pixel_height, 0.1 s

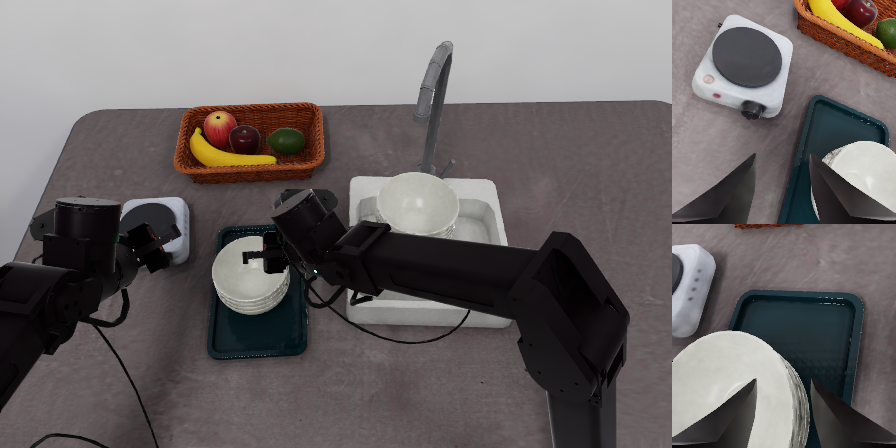R -86 671 489, -43 69 58, 90 31 30, 32. L -276 591 424, -3 69 72, 89 -31 33, 32. Camera 781, 0 78 63, 100 1 0

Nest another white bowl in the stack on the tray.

R302255136499503498501 L170242201501503500501
